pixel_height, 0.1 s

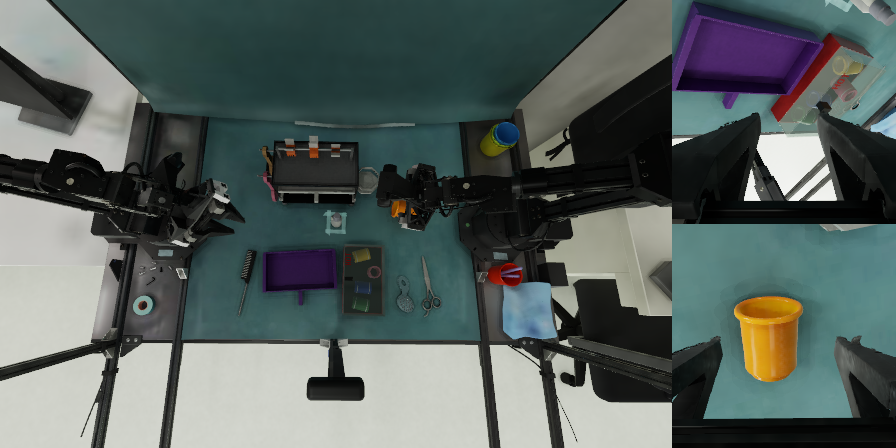R 191 661 204, -14 97 22, 18 -19 97, 66. L -216 562 118, 58 81 -9, 72 -45 53, 34. Camera 783, 1 98 21, 100 -1 0

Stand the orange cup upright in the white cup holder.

R406202116497501492501 L233225221500500500501
